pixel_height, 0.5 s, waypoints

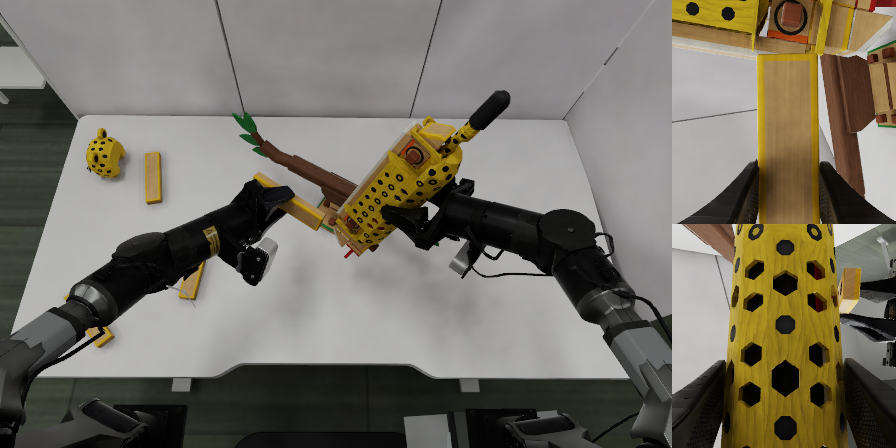R 106 566 309, -79 39 48, -60 -26 -76, 62. L -75 609 329, 69 38 61, -30 92 -23, 31. Camera 856, 1 90 43, 100 -2 0

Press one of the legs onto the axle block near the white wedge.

R403201289500500500459 L302221242510524505469
